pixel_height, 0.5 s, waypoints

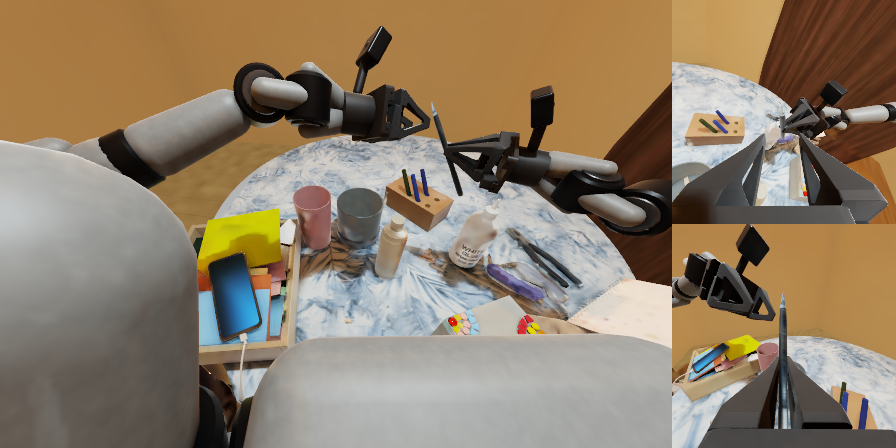R 206 206 378, -86 1 50, 50 0 86, 9. L 128 158 381, 94 25 24, 34 -46 -82, 41. Base. Camera 540, -1 72 69, 100 2 0

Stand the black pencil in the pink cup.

R452151335500500500492 L415122384501498500500 B500500500
